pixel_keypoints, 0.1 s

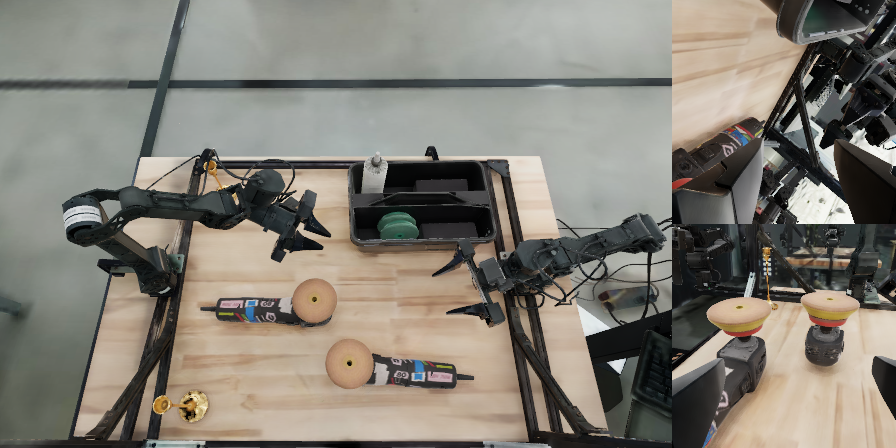R 232 146 867, -95 31 2, -28 -87 40, 79. L -31 38 942, 88 41 24, 47 -71 -52, 37. Camera 1040, -1 -42 -91

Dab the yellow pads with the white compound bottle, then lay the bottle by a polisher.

R662576500618637498598568501 L448476514501485515490519507
